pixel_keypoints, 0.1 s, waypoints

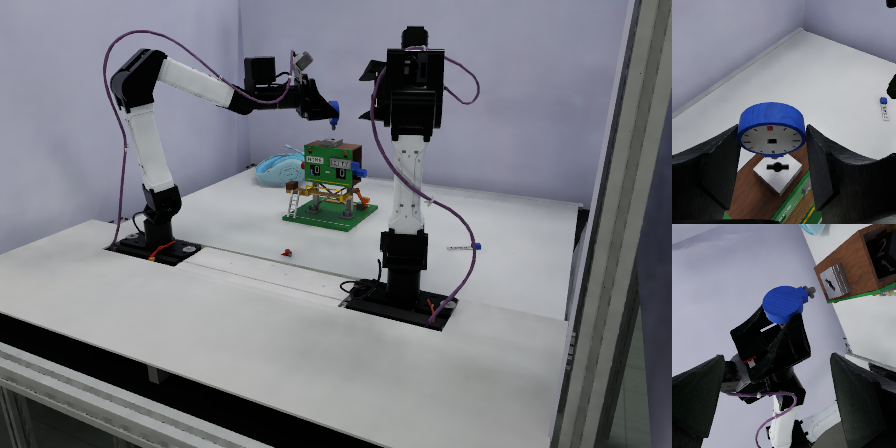R 72 -304 1298, -35 7 93, -2 100 -8, 90. L -11 -297 1389, 97 -10 24, 26 37 -89, 53. Camera 513, 0 -93 -36

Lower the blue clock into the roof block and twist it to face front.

R551291502530279502529349501 L449340503498340507492334497
